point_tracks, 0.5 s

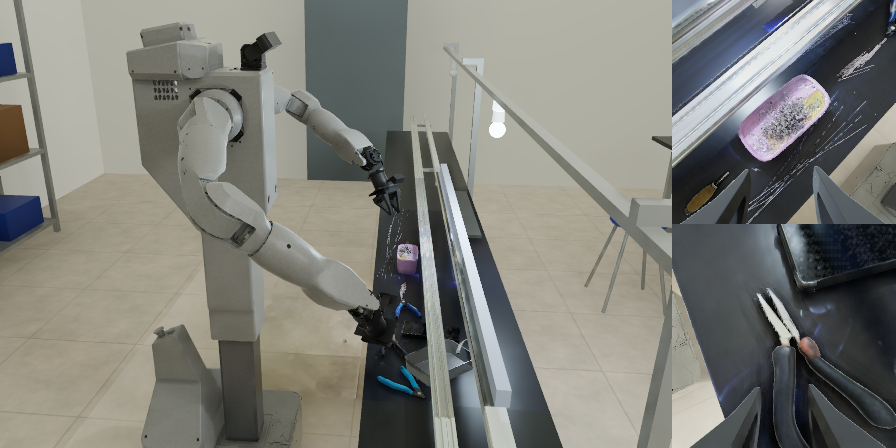R 131 320 1609, 30 57 76, 87 17 -47, 31. L 209 -47 2133, 40 90 -17, -77 23 -60, 41. Base. Head 0 57. Camera 880, 0 -94 -34
0: (372.9, 322.2, 1.517)
1: (375.5, 339.4, 1.621)
2: (392.7, 344.3, 1.597)
10: (380.0, 181.5, 2.154)
11: (387.8, 212.8, 2.115)
12: (399.7, 209.2, 2.151)
base: (0.000, 0.000, 0.000)
head: (0.000, 1.001)

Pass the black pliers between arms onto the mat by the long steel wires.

0: (373.1, 326.4, 1.522)
1: (375.7, 343.2, 1.625)
2: (392.7, 348.1, 1.601)
10: (380.0, 181.4, 2.154)
11: (387.8, 212.7, 2.115)
12: (399.7, 209.1, 2.151)
